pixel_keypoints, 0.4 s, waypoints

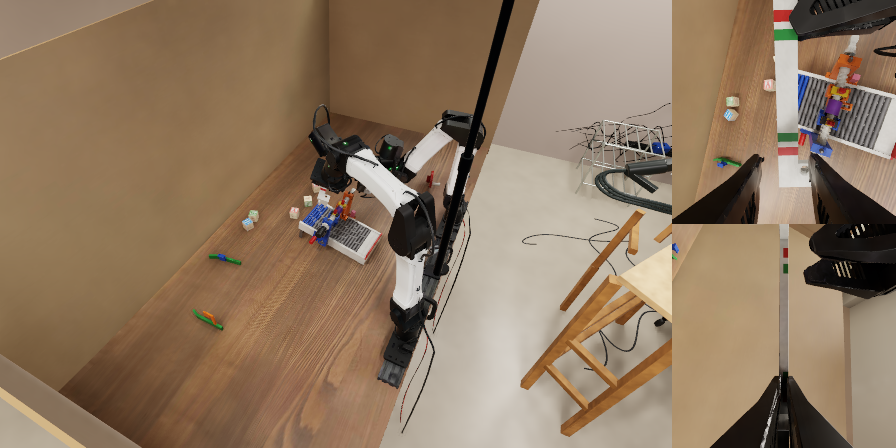R 1 -184 1243, -92 10 -37, 29 -44 -85, 6. L -32 -118 1159, -21 20 96, 92 37 12, 33. Camera 1046, 0 -70 -72

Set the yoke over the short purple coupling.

R533412500499416497501411504 L497421500498447500480435499
